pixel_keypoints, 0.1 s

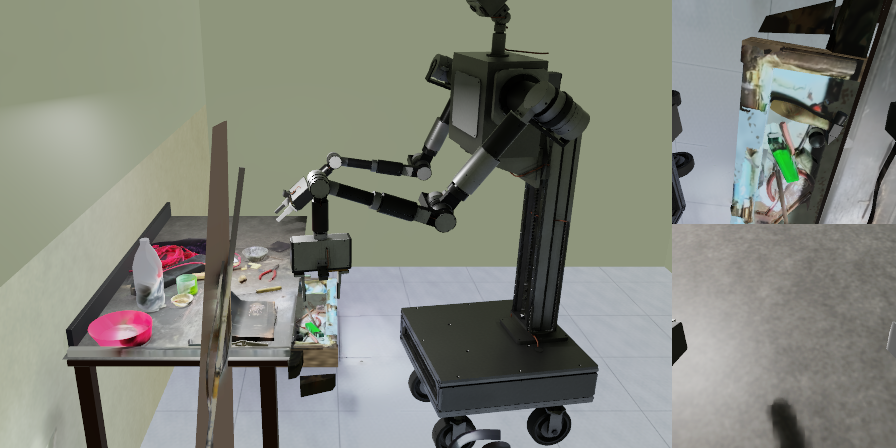R -217 -37 2455, -73 67 12, -16 -34 93, 82. L -39 186 1690, 0 94 34, -99 6 -16, 82. Base. Camera 881, 0 -94 -34

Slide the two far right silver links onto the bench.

R466454500 L485543500 B510498491
